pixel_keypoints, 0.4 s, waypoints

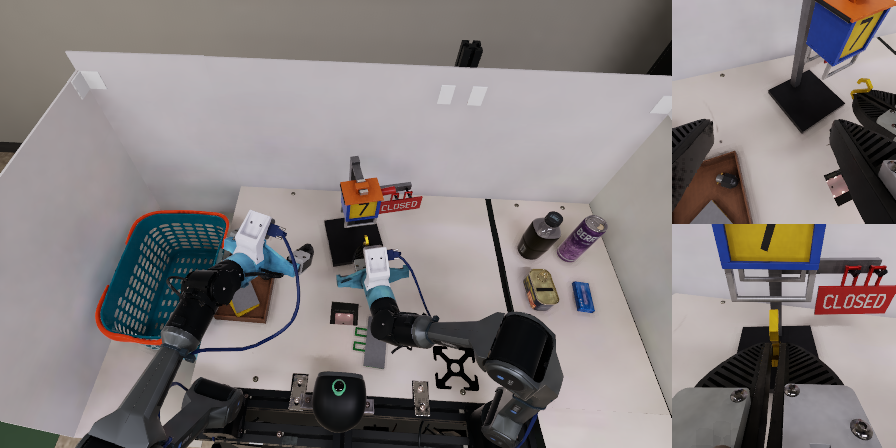R 75 65 950, -15 -58 80, 99 -13 9, 6. L -113 38 849, 39 -28 88, 90 33 -30, 96. Camera 952, 1 -57 -82

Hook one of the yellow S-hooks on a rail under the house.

R533586502518532497526530497 L417556499473541498425512500
